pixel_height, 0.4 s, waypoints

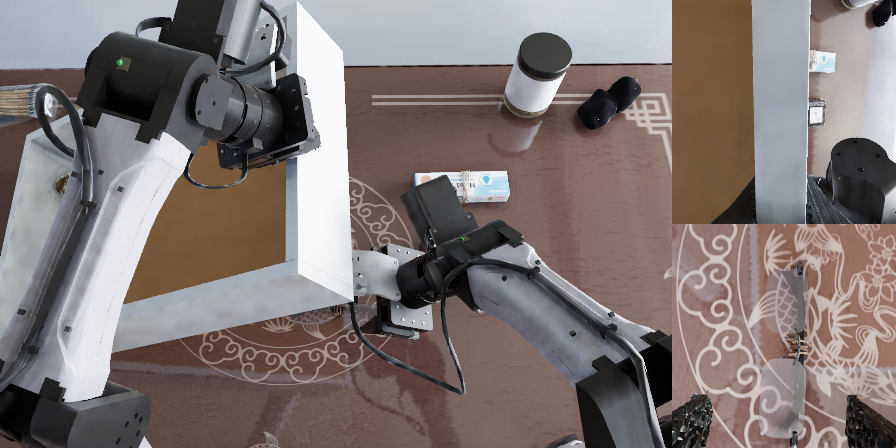R 23 787 248, -58 81 0, -1 -1 100, 66. L -44 553 356, 46 83 31, 87 -49 1, 15. Camera 860, -2 91 42, 100 2 0

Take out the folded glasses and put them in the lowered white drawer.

R357314025498504498499 L308135309502499499485
